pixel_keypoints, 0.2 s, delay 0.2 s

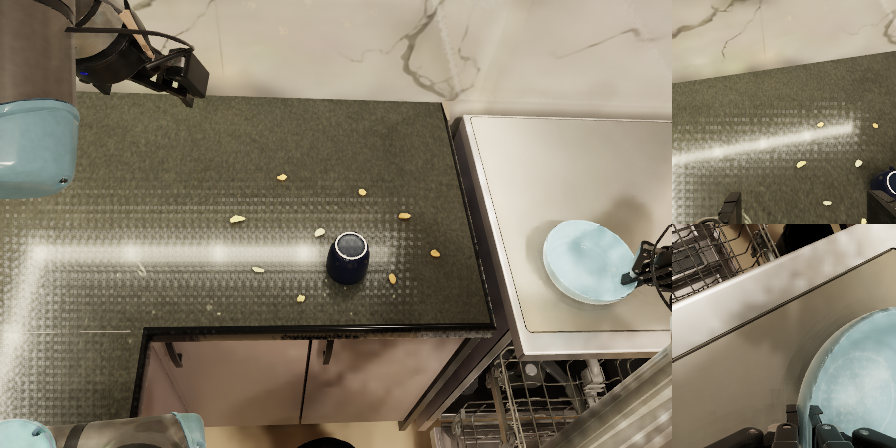R 540 103 977, -41 38 83, -81 -57 -14, 10. L -206 -146 591, -2 11 99, 99 15 0, 88. Camera 849, 9 -56 -82

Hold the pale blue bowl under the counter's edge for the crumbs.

R856547486799585487791575488
